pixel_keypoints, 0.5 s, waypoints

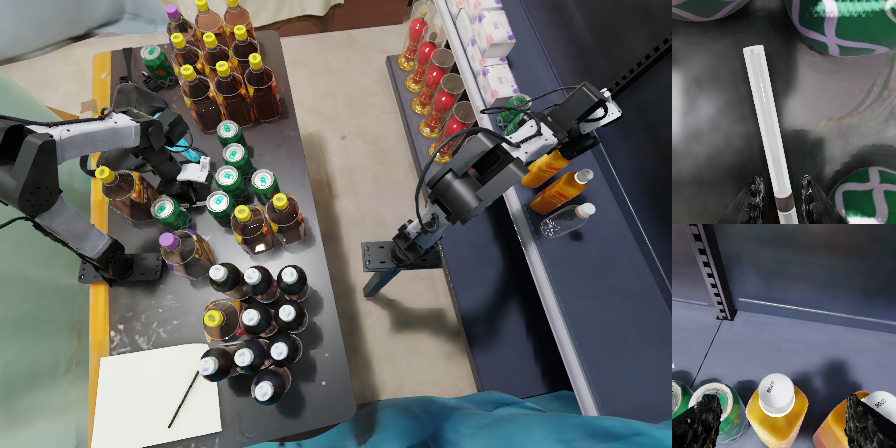R 582 -214 820, 79 -11 60, 35 89 -30, 62. L -384 -68 925, 23 60 76, -4 79 -61, 21. Camera 896, 4 -32 -95

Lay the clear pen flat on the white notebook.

R722362500732344501753389499 L333420514357477512362457516
